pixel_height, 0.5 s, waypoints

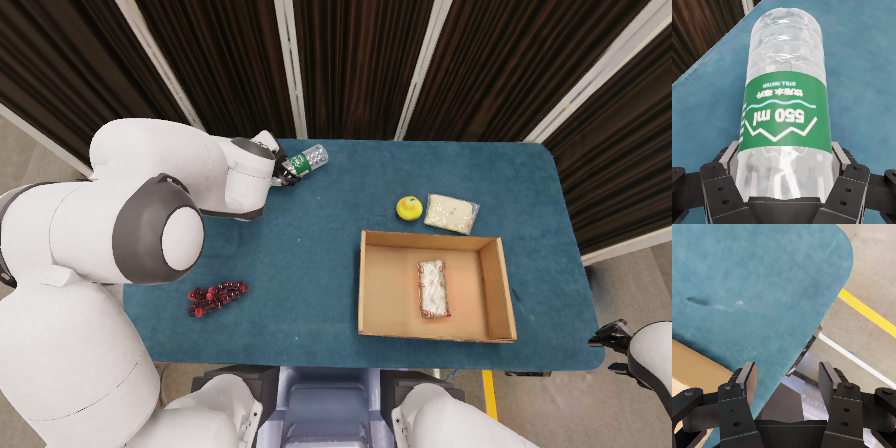R 550 659 -27, 0 100 0, 52 0 -86, 46. L -133 836 503, 51 79 34, 55 0 -83, 61. Camera 865, 1 93 36, 100 -1 0

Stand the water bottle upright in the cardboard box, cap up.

R608355206500500500499 L290147190453452486460
